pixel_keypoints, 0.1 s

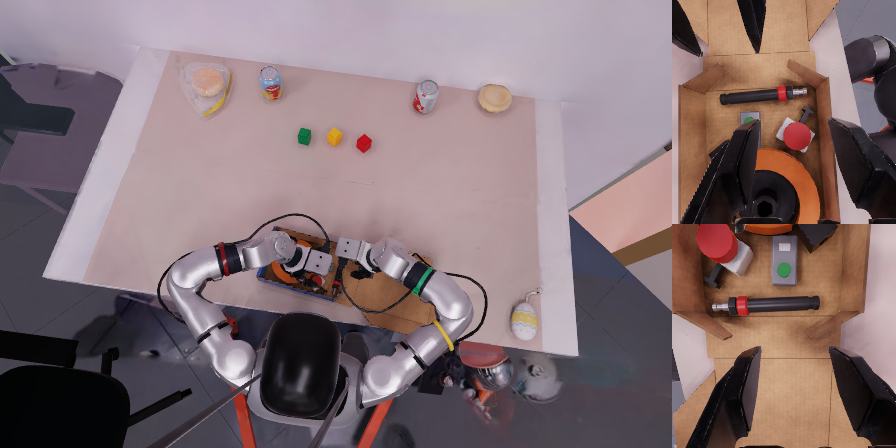R 51 106 1027, -38 26 89, 26 -89 37, 50. L -40 126 990, 54 47 70, -31 88 -36, 50. Camera 1057, 2 -36 -93

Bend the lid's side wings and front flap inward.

R551540494525572496531538493 L464554494489606493498562495
